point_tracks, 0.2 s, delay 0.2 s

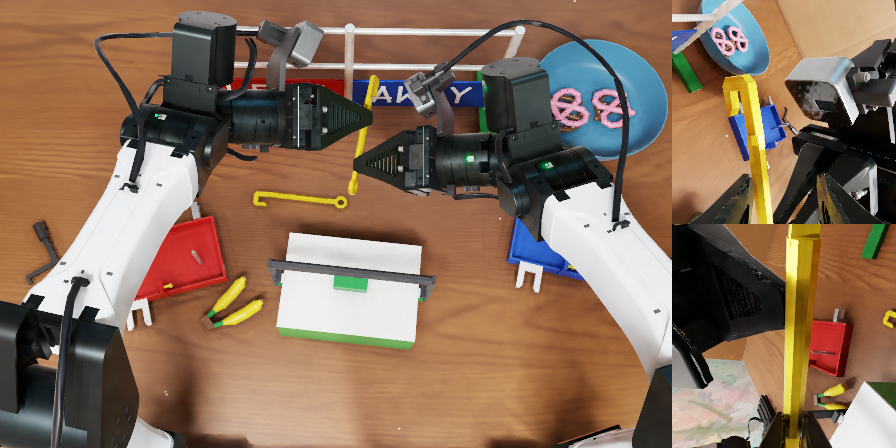R 34 -66 741, -91 0 41, 41 5 91, 8. L 21 -118 725, 93 -5 36, 36 15 -92, 31. Camera 901, -1 -33 -94
0: (470.9, 161.4, 0.692)
1: (361.2, 164.5, 0.729)
2: (370.3, 167.6, 0.754)
10: (249.5, 116.4, 0.682)
11: (364.5, 117.7, 0.701)
12: (346.7, 117.5, 0.748)

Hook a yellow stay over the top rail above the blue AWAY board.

0: (471.5, 160.7, 0.691)
1: (362.9, 164.0, 0.731)
2: (369.5, 166.2, 0.749)
10: (256.7, 125.1, 0.696)
11: (368.3, 126.3, 0.720)
12: (349.7, 128.2, 0.765)
